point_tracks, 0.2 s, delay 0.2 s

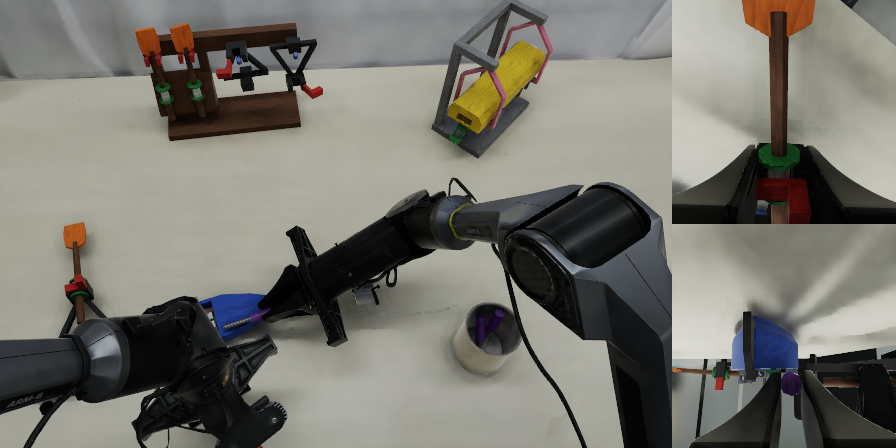R -82 111 710, -82 50 26, 34 81 -48, 12. L -142 208 652, -6 47 88, -82 48 -32, 27. Camera 713, 2 -52 -85
0: (349.3, 264.5, 0.678)
1: (269.0, 298.6, 0.717)
2: (276.2, 320.4, 0.702)
10: (201.7, 375.8, 0.546)
11: (199.0, 410.6, 0.644)
12: (234.3, 387.3, 0.660)

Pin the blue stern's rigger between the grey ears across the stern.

0: (344.1, 264.7, 0.677)
1: (265.6, 302.9, 0.714)
2: (269.9, 316.5, 0.705)
10: (203.9, 369.7, 0.547)
11: (205.6, 401.7, 0.648)
12: (232.4, 384.1, 0.659)
